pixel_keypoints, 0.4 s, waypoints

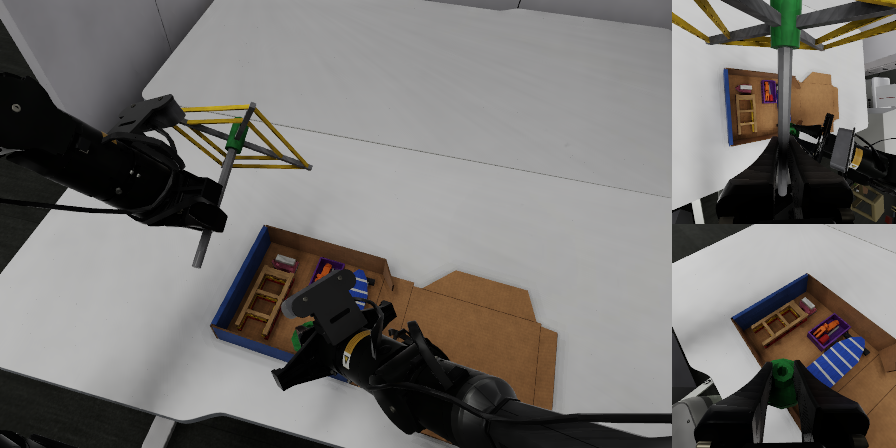R -31 137 621, -46 -2 89, 81 -42 41, 23. L -140 -5 535, 54 36 76, 81 0 -58, 10. Camera 689, 0 -59 -81

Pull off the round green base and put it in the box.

R508656512460658516476635507 L257408478357484500344486485
